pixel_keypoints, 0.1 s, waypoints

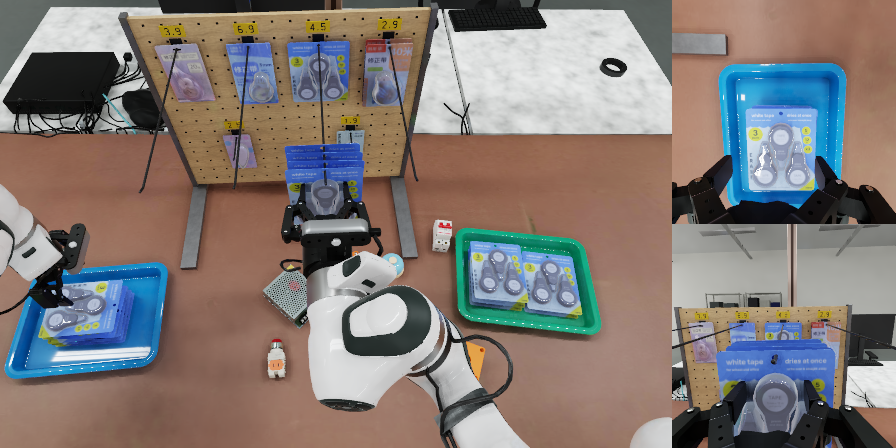R -20 -58 729, -5 -81 59, 100 -5 2, 66. L -548 126 902, 0 55 84, 8 83 -55, 89. Camera 1010, 0 -55 -84

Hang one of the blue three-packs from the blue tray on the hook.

R493537497463450496517447498 L208548500234624502247557498
